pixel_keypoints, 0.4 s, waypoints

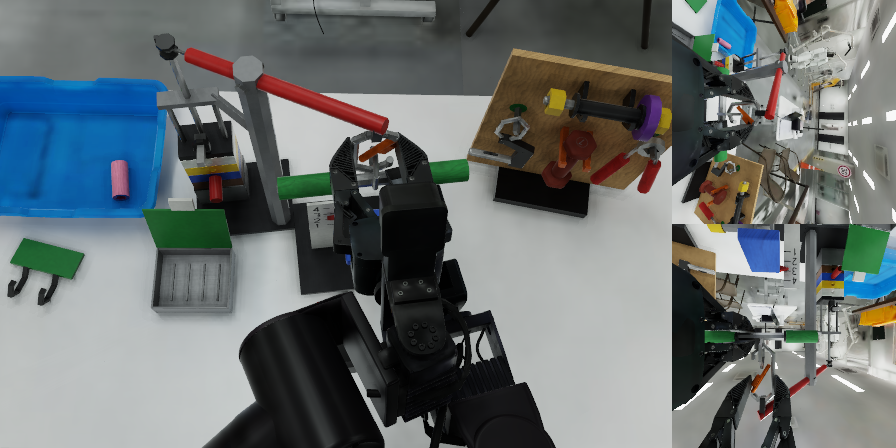R 73 -49 764, -24 -91 34, -1 -34 -94, 15. L 39 -76 677, -10 -75 65, 99 -10 4, 47. Camera 1012, 0 -33 -94

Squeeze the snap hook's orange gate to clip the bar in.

R585587532557452521558441540 L556524500562387499514394501
